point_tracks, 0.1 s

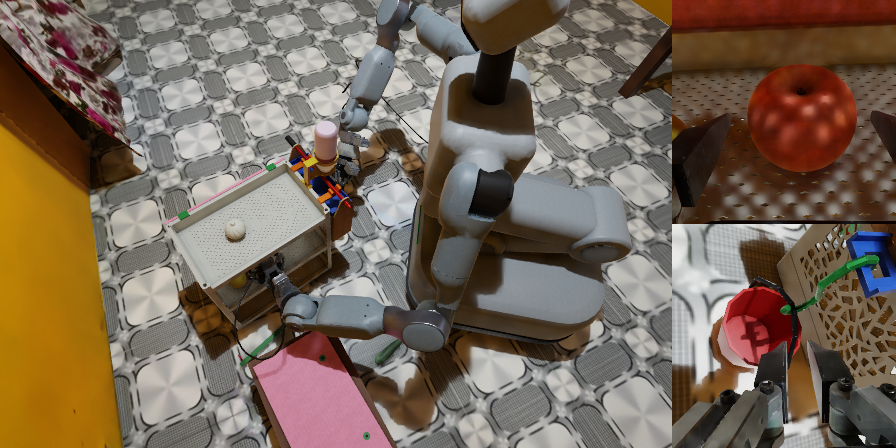R 1 -102 1429, -23 93 28, -81 -2 -58, 15. L -262 103 1255, -56 -49 67, 81 -50 30, 88. Camera 1366, 0 -50 -87
0: (343.5, 166.1, 1.396)
1: (339.9, 197.3, 1.440)
2: (332.4, 196.7, 1.419)
10: (273.1, 276.3, 1.175)
11: (271.1, 246.6, 1.271)
12: (242.7, 263.9, 1.239)

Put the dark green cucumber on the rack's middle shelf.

0: (343.5, 166.1, 1.396)
1: (339.9, 197.4, 1.440)
2: (332.3, 196.8, 1.419)
10: (274.2, 277.3, 1.173)
11: (272.4, 247.4, 1.270)
12: (243.6, 265.0, 1.237)
